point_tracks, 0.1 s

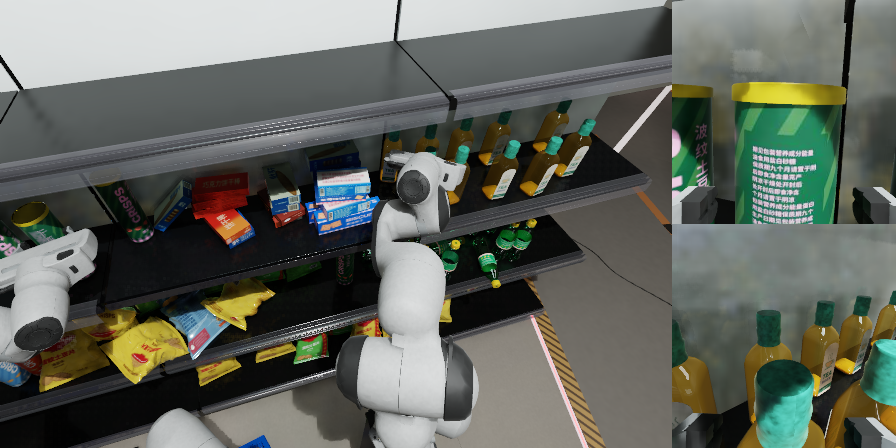R 256 -177 1010, 33 -36 87, 93 27 -24, 66. L -669 36 839, -48 -58 65, 87 -39 29, 77. Camera 1248, -1 -66 -75
0: (422.9, 170.1, 0.905)
1: (413.1, 156.8, 1.020)
2: (443.7, 163.8, 0.999)
10: (43.8, 274.6, 0.761)
11: (69.1, 231.2, 0.854)
12: (22.4, 248.1, 0.825)

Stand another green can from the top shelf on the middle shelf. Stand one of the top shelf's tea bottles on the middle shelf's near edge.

0: (423.6, 165.6, 0.916)
1: (414.9, 152.0, 1.030)
2: (445.5, 159.4, 1.008)
10: (43.9, 263.5, 0.775)
11: (67.7, 221.7, 0.867)
12: (20.6, 237.9, 0.836)
